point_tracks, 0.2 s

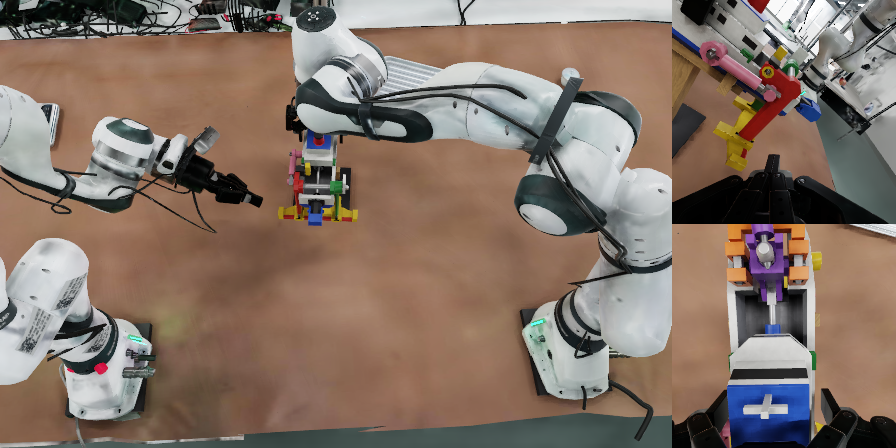R -34 -193 1172, -1 42 91, 100 5 -2, 87. L -176 -52 1138, 90 40 18, 1 39 -92, 0. Camera 1221, 0 -43 -90
0: (319.9, 106.3, 1.063)
1: (297.6, 138.5, 1.173)
2: (344.6, 140.5, 1.171)
10: (205.6, 178.0, 1.117)
11: (256.1, 202.3, 1.129)
12: (257.3, 199.1, 1.147)

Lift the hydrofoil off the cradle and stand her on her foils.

0: (319.2, 109.3, 1.070)
1: (296.9, 141.2, 1.180)
2: (343.9, 143.2, 1.178)
10: (205.6, 177.9, 1.117)
11: (256.1, 202.3, 1.129)
12: (257.3, 199.1, 1.147)
